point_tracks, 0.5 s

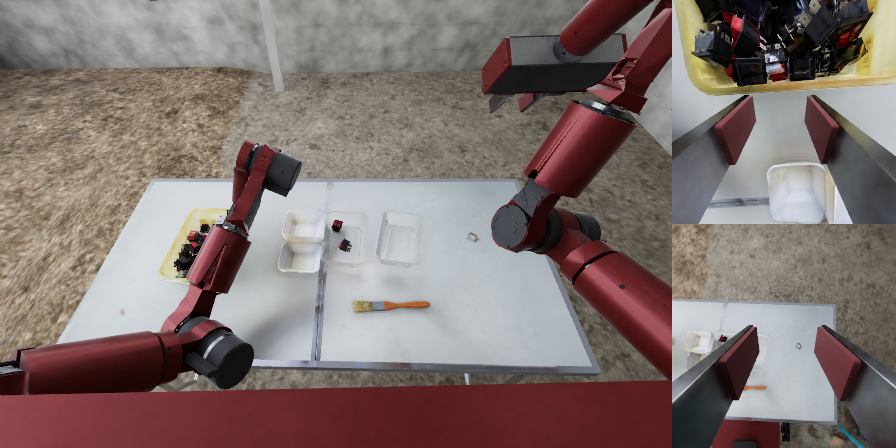R 309 -215 569, 1 11 99, 100 -2 -1, 47. L -239 48 791, -28 59 75, 15 -75 65, 42. Base. Head 0 50. Camera 748, -2 -62 -78
0: (554.2, 61.5, 0.450)
1: (490.7, 103.5, 0.570)
2: (528.3, 102.5, 0.569)
10: (242.3, 213.5, 0.701)
11: (243.5, 233.8, 0.812)
12: (234.8, 253.7, 0.771)
base: (0.000, 0.000, 0.000)
head: (0.000, 0.870)

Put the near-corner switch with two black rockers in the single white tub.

0: (554.3, 61.5, 0.450)
1: (490.8, 103.5, 0.570)
2: (528.4, 102.4, 0.569)
10: (227.6, 215.7, 0.691)
11: (226.5, 239.9, 0.794)
12: (218.8, 259.5, 0.750)
head: (0.000, 0.867)
